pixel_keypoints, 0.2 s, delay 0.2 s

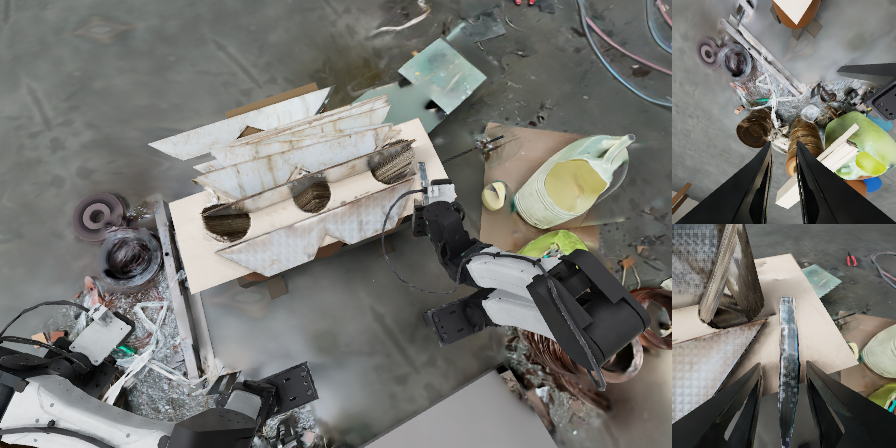R 217 -52 924, -8 -58 81, 99 -10 3, 46. L -409 241 667, -13 18 97, 86 52 2, 27. Camera 892, 0 -26 -96

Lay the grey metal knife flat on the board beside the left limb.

R603510499577470502601466500 L229727500280717500254694500
